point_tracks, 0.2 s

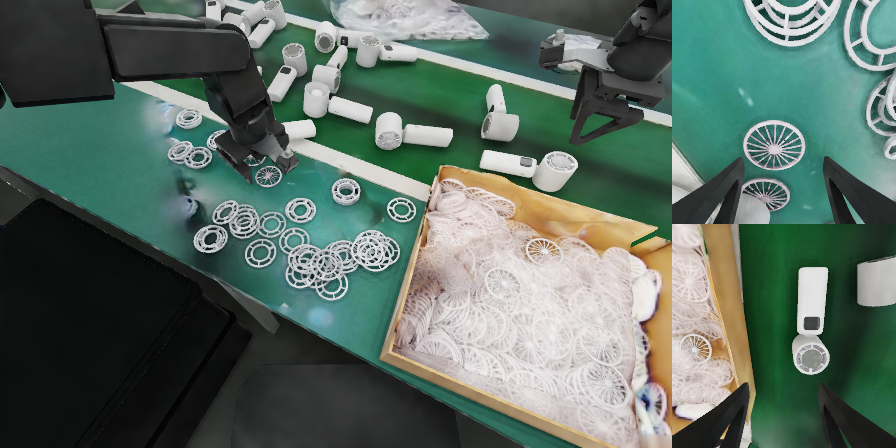R 360 -146 442, 1 50 86, 39 -80 46, 54. L -140 -104 569, 0 50 86, -68 63 -37, 61. Base. Camera 467, 0 -50 -86
0: (653.7, 41.5, 0.338)
1: (579.2, 142.0, 0.424)
2: (579.9, 109.7, 0.459)
10: (246.0, 118.4, 0.466)
11: (245.4, 181.7, 0.554)
12: (278.4, 157.7, 0.584)
base: (0.000, 0.000, 0.000)

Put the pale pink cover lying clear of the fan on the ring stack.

0: (653.3, 41.4, 0.338)
1: (579.1, 142.1, 0.424)
2: (579.8, 109.5, 0.459)
10: (250.9, 117.5, 0.467)
11: (249.3, 180.8, 0.556)
12: (282.9, 156.3, 0.586)
base: (0.000, 0.000, 0.001)
